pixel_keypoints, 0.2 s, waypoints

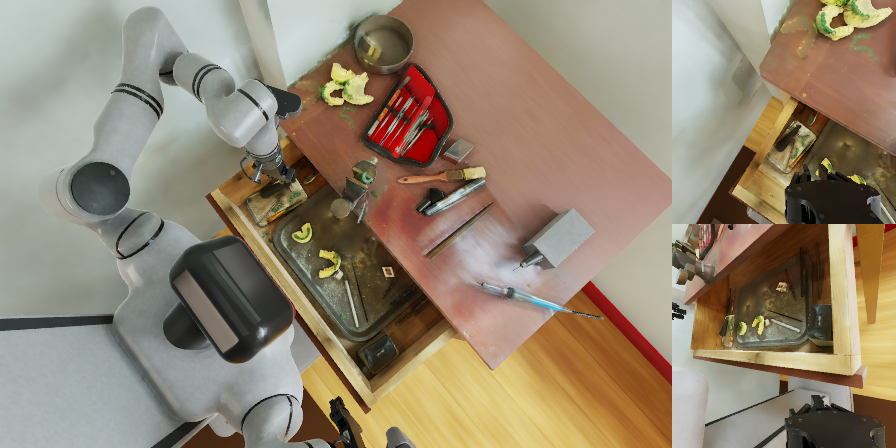R 5 382 832, -28 -35 89, 55 71 45, 0. L -129 -104 853, -3 17 99, 94 34 -3, 20. Camera 842, 0 -21 -98

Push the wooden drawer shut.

R519835515499759513504766513 L434402500451435500432424500
